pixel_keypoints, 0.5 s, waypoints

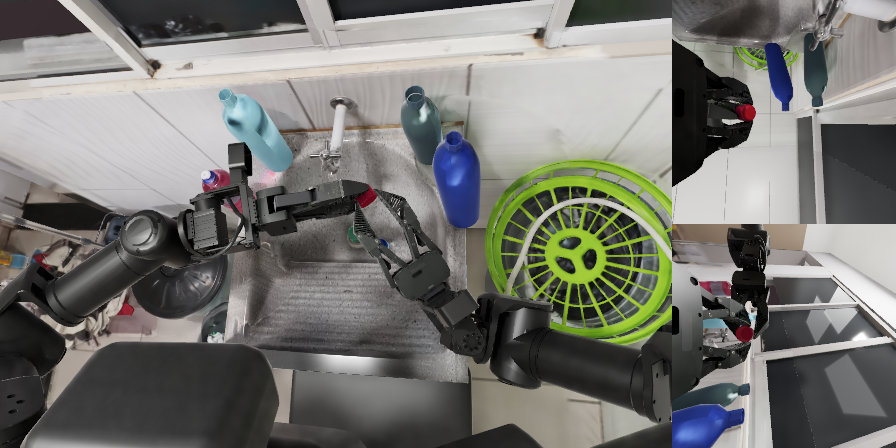R 49 -37 708, -56 -83 7, 83 -56 7, 31. L 45 -47 714, 98 -20 -5, -10 -27 -96, 31. Camera 948, -22 -26 -94

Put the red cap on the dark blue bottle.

R575561501512485500551447501 L454479500528450508529462493
